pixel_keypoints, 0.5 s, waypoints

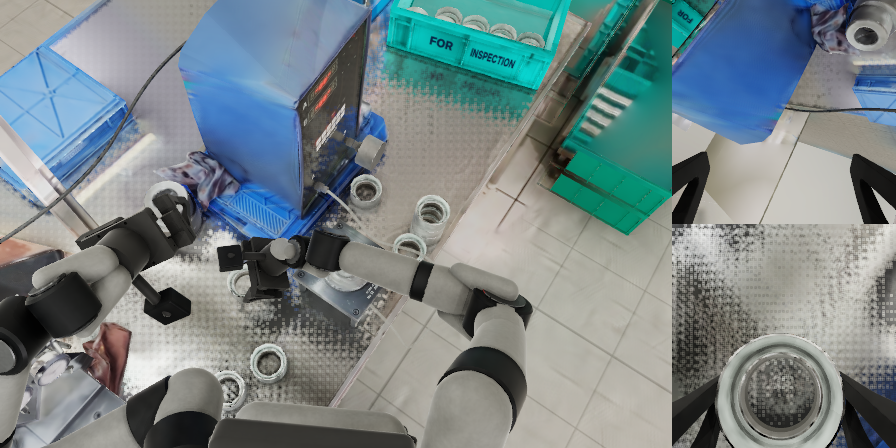R -176 113 1100, -62 47 62, -23 -87 43, 69. L -239 -8 747, 9 -42 90, -88 38 27, 89. Camera 1115, 1 -44 -90

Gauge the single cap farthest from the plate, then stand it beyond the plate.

R434559523403614529400581513
